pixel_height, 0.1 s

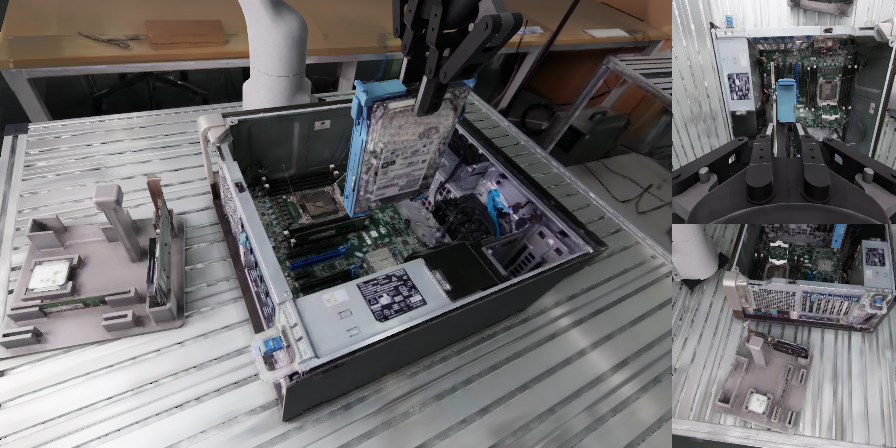R 97 140 293, 7 100 4, -38 -1 93, 23. Camera 492, 11 75 65, 99 -15 0

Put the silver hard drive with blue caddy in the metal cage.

R466092356500499498485
